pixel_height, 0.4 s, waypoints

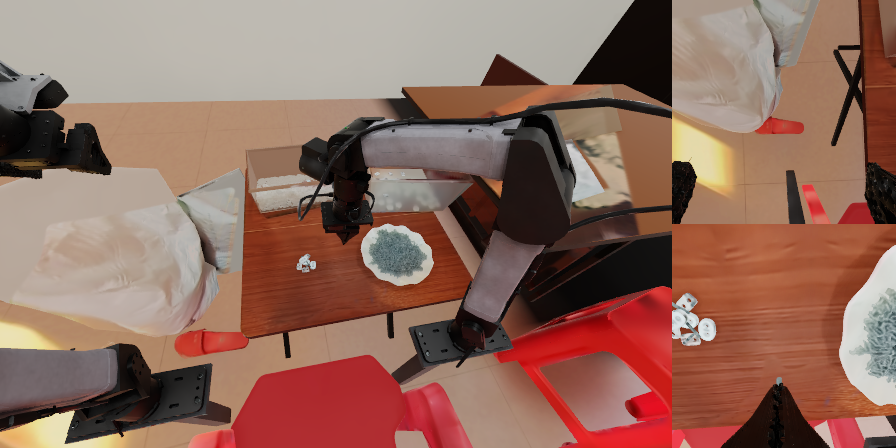R 52 473 350, 3 100 -3, 99 -2 11, 2. L -384 271 310, -6 90 43, 99 -1 16, 94. Camera 577, 5 77 64, 100 -7 0

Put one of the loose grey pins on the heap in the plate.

R381235093502537503498 L069169306
